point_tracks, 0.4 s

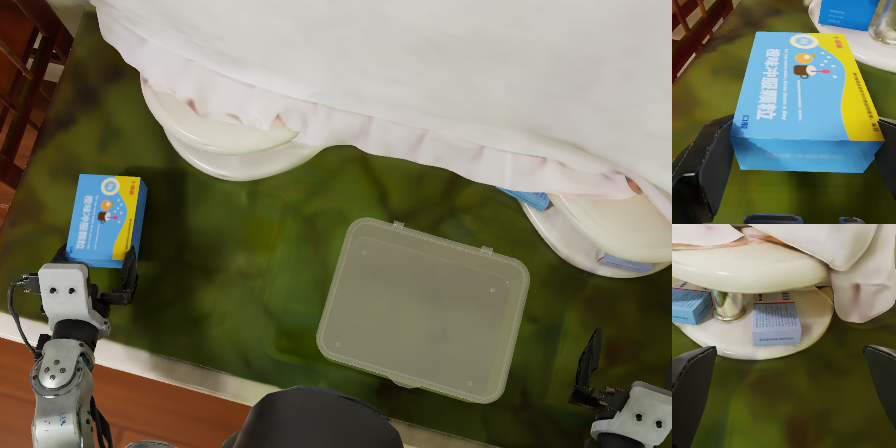R 336 141 866, 31 -85 42, 95 31 -7, 81. L -287 34 937, 5 -80 60, 100 5 -2, 73. Camera 974, 0 -23 -97
0: (618.5, 454.4, 0.817)
1: (592.0, 335.3, 0.870)
2: (679.8, 364.5, 0.863)
10: (74.2, 340.4, 0.866)
11: (137.5, 254.3, 0.936)
12: (61.5, 250.5, 0.938)

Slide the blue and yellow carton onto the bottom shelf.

0: (618.5, 454.4, 0.816)
1: (591.6, 335.1, 0.870)
2: (680.2, 364.5, 0.863)
10: (185.7, 356.2, 0.842)
11: (229.1, 263.9, 0.915)
12: (159.3, 266.9, 0.915)
